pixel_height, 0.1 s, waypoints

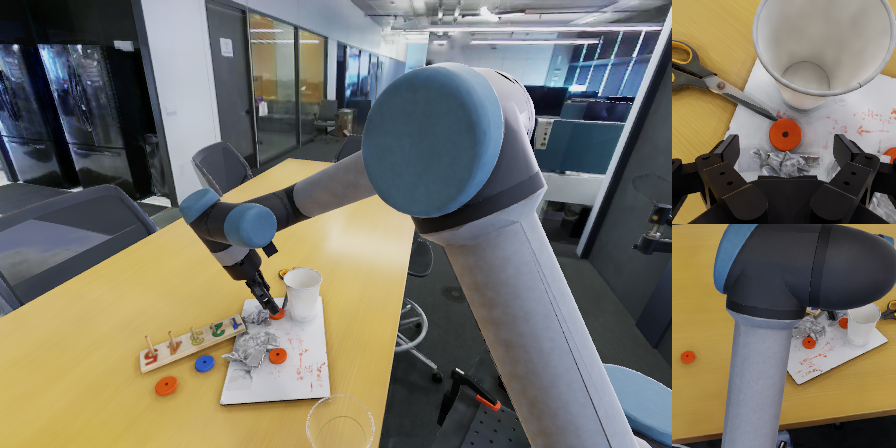R -141 494 625, 39 90 18, 42 0 -91, 84. Camera 555, 1 42 91, 100 -3 0

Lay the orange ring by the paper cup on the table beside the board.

R270299061500500501464
